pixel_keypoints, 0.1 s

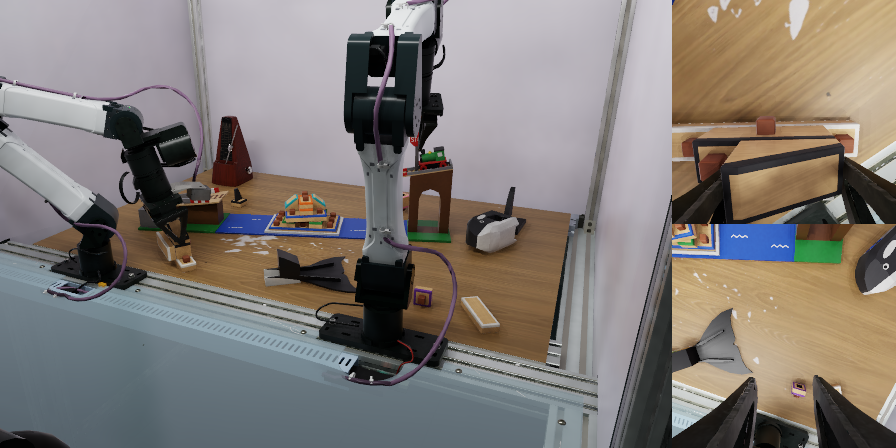R 136 -148 1028, 0 78 63, 100 4 -5, 34. L -333 18 1152, 24 85 48, 50 32 -81, 63. Camera 503, 0 -93 -37

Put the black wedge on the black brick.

R578291500557380500589382500 L318436500347524496336501505
